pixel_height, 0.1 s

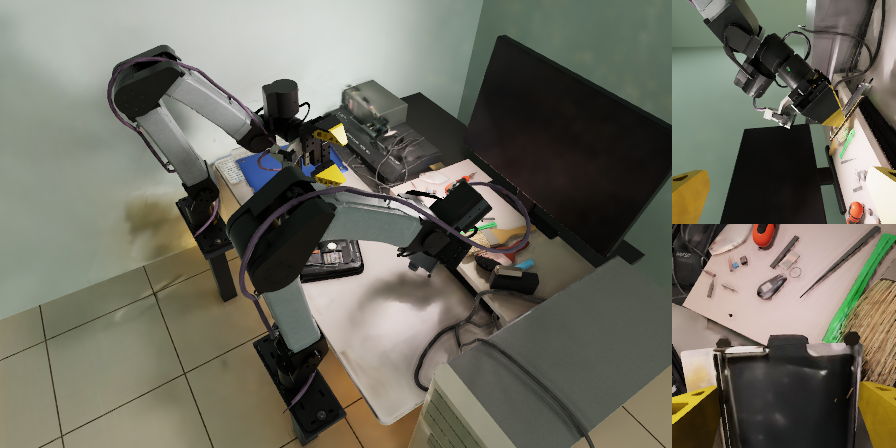R 193 667 593, 21 70 69, 80 28 -53, 82. L 5 570 703, 70 1 -72, -1 100 0, 94. Camera 787, -1 73 68, 100 1 0

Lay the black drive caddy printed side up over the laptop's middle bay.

R434207161540513521483 L340161217500500500501
